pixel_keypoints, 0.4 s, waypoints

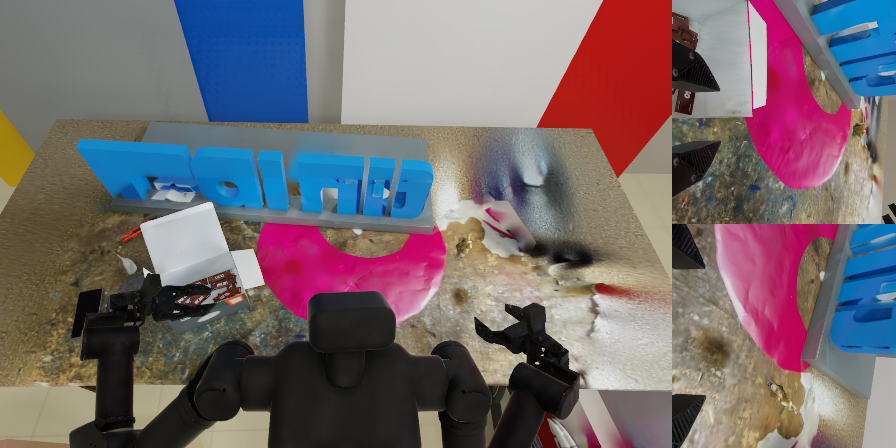R 451 262 1155, -32 -30 90, 93 -30 23, 103. L -379 225 1162, 77 2 63, 39 77 -50, 45. Camera 1258, 2 -55 -83

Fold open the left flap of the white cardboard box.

L332624511375629513371605509
